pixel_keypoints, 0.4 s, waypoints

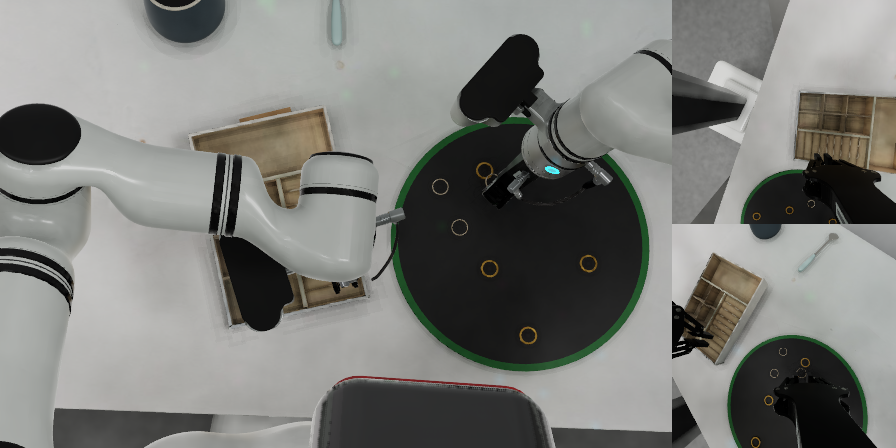R 181 -43 1060, -17 19 97, 69 -68 25, 18. L 1 32 1016, 7 14 99, -31 -94 16, 11. Camera 1067, 0 -20 -98

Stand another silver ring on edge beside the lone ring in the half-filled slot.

R694476483631522481648488482 L475521488493542487504575485
